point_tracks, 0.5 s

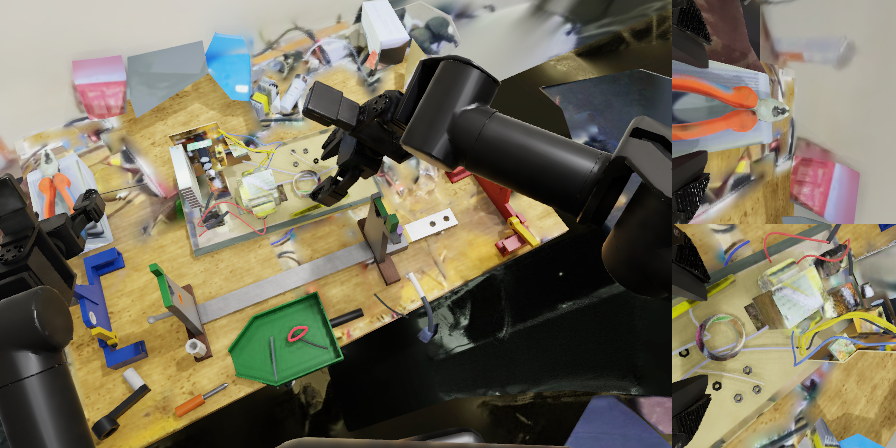R -32 -86 871, -54 23 81, 21 -90 39, 67. L -469 -34 825, -35 -45 82, 91 -39 17, 73. Camera 823, 0 -41 -91
0: (356.3, 152.2, 0.773)
1: (312.6, 197.0, 0.854)
2: (323.3, 155.4, 0.888)
10: (50.3, 237.3, 0.727)
11: (87.0, 193.4, 0.833)
12: (32.2, 214.4, 0.817)

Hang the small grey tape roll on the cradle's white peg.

0: (343.6, 161.0, 0.808)
1: (305.6, 193.6, 0.896)
2: (311.2, 172.4, 0.914)
10: (48.0, 247.3, 0.704)
11: (87.2, 201.2, 0.811)
12: (28.9, 223.5, 0.795)
